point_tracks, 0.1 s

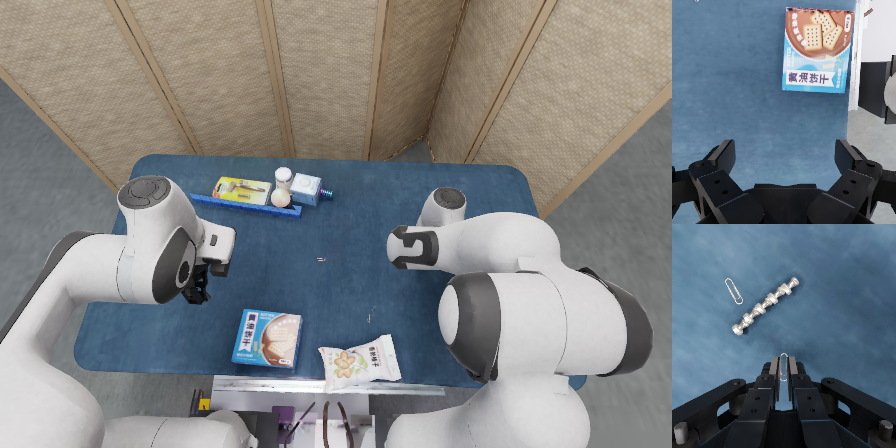R 249 99 1064, 1 48 88, 53 74 -41, 7. L -275 117 780, -3 50 87, -6 86 -50, 85. Camera 1034, 0 -48 -88
0: (428.3, 239.5, 0.959)
1: (416.6, 253.7, 1.070)
2: (422.3, 260.9, 1.058)
10: (192.7, 254.1, 0.676)
11: (204.3, 300.7, 0.754)
12: (215.9, 255.6, 0.806)

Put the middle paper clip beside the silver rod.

0: (434.3, 238.8, 0.971)
1: (422.8, 253.9, 1.080)
2: (427.0, 259.1, 1.072)
